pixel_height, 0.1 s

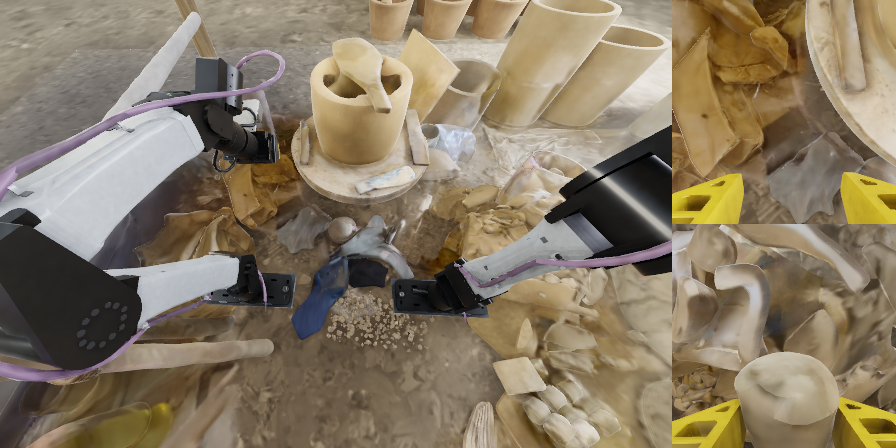R 537 412 211, 18 97 19, 60 5 -80, 41. L -200 386 400, 0 82 57, 100 -1 1, 50. Camera 737, -3 89 46, 100 3 0

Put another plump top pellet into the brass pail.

R616198342505502485499 L260154351500500500501
